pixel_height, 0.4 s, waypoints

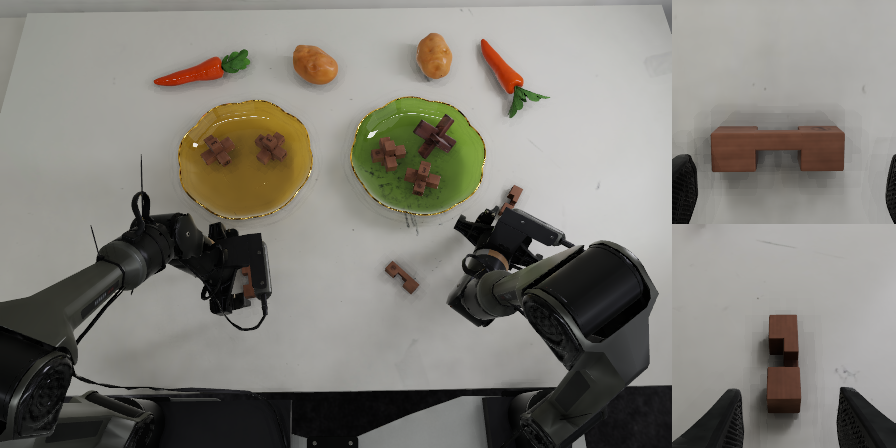R 294 800 324, 45 49 75, 86 -1 -51, 40. L -159 808 221, 26 97 2, 15 -2 -99, 79. Camera 850, 0 93 37, 100 0 0

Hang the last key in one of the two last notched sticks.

R503212018504499501494 L247281013503500500499
